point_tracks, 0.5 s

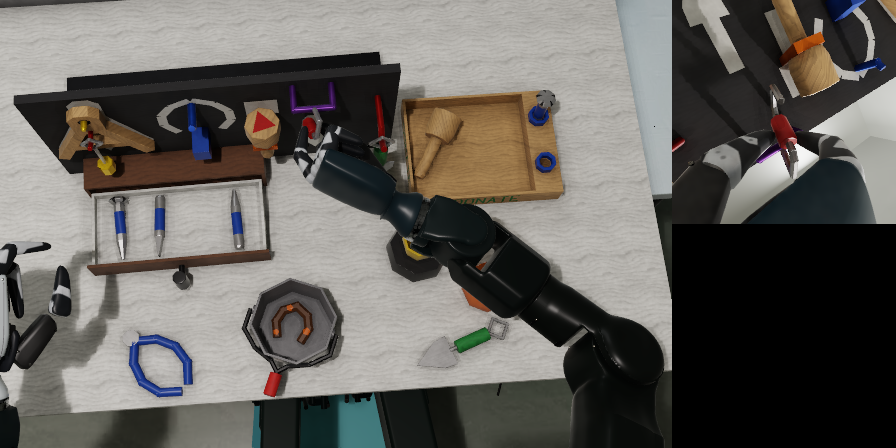R -29 -118 1094, -50 -75 43, -81 23 -53, 15, tips -7 75 198, 0 110 196, -12 80 139, -35 88 135, -57 99 133. L -326 39 1024, 67 -52 53, -40 -85 -33, 23, tips -16 85 185, -7 161 173, 5 111 123, 28 117 119, 51 127 115. Camera 1231, 0 -30 -95
0: (361.8, 200.1, 1.042)
1: (323.6, 125.5, 1.103)
2: (300.3, 130.4, 1.084)
3: (-0.007, 0.075, 0.198)
4: (0.000, 0.110, 0.196)
5: (-0.012, 0.080, 0.139)
6: (-0.035, 0.088, 0.135)
7: (-0.057, 0.099, 0.133)
10: (-39.9, 318.3, 0.961)
11: (43.4, 242.2, 1.017)
12: (62.4, 273.6, 1.032)
13: (-0.016, 0.085, 0.185)
14: (-0.007, 0.161, 0.173)
15: (0.005, 0.111, 0.123)
16: (0.028, 0.117, 0.119)
17: (0.051, 0.127, 0.115)

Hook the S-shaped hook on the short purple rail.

0: (361.1, 187.8, 1.047)
1: (318.3, 115.7, 1.105)
2: (304.8, 118.5, 1.095)
10: (-40.0, 318.1, 0.961)
11: (42.0, 239.9, 1.016)
12: (63.6, 275.7, 1.033)
13: (-0.015, 0.085, 0.185)
